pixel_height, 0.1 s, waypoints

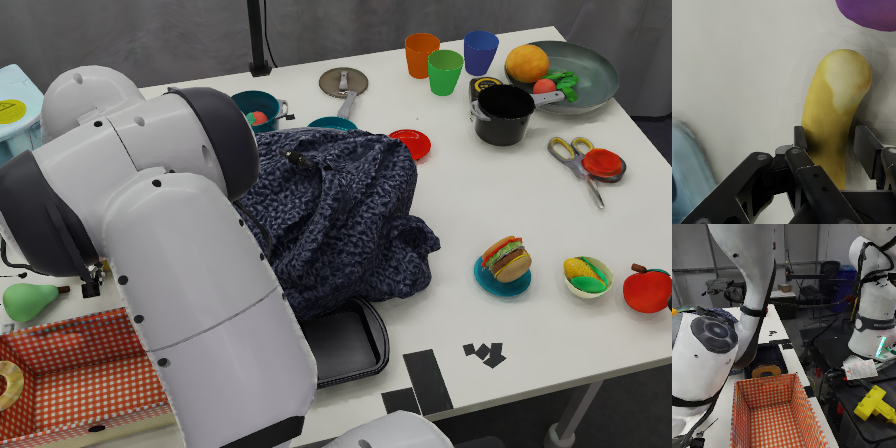R -416 940 747, -15 85 51, 20 53 -82, 41. Camera 965, 0 75 66, 100 0 0

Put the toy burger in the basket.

R100254070501500500499
